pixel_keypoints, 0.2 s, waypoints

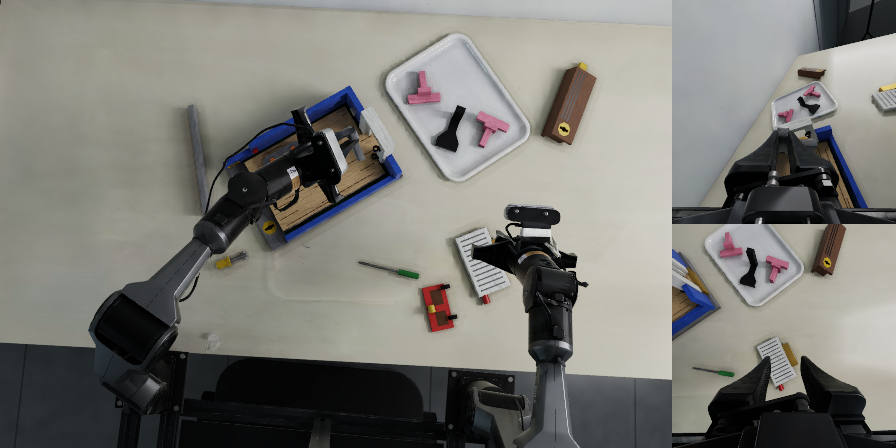R 303 32 1166, 3 -26 96, 100 9 -1, 41. L 20 -144 1145, 71 -47 53, 37 88 29, 14. Camera 1315, 0 -14 -99

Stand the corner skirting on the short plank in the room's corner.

R694562500658526500697531500 L443362526503334517496318526
